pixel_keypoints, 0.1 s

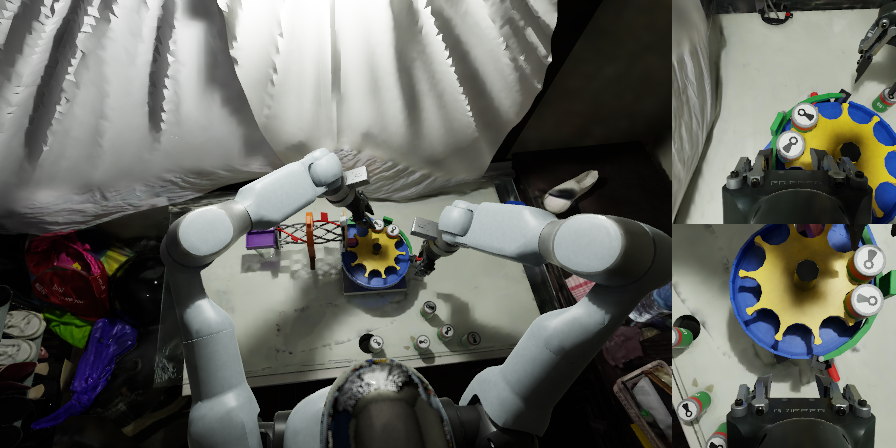R 233 119 1137, -14 40 91, 29 -86 42, 53. L 109 -11 1164, 49 37 79, 7 88 -46, 46. Camera 1230, 0 -46 -89

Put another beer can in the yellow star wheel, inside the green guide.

R599559503583599500588561504 L518469500538507502536482498
